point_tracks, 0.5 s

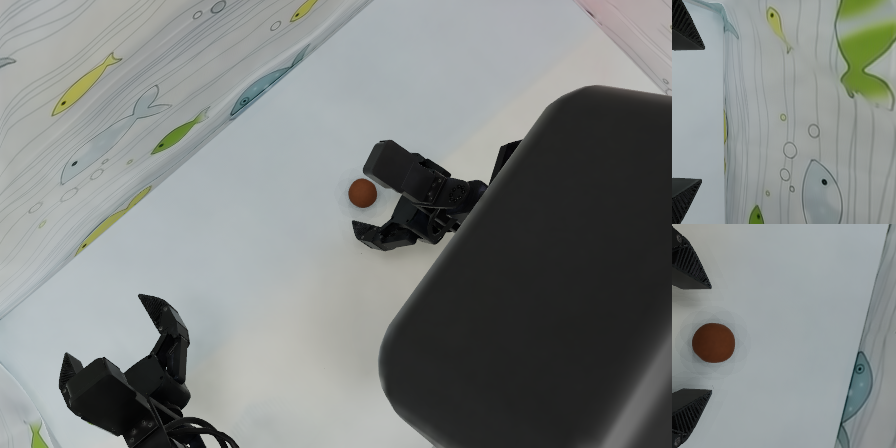R 51 -37 1087, -47 -11 88, 47 -87 15, 86. L -278 117 928, -51 -54 67, 77 -63 9, 103. Camera 1111, 0 -15 -99
0: (420.2, 204.9, 0.982)
1: (354.6, 230.2, 1.079)
2: (389.6, 165.5, 1.095)
10: (139.3, 388.8, 0.847)
11: (145.9, 288.7, 0.933)
12: (64.3, 354.0, 0.922)

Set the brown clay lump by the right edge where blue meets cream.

0: (408.8, 200.4, 1.000)
1: (348.8, 219.5, 1.099)
2: (376.4, 167.5, 1.111)
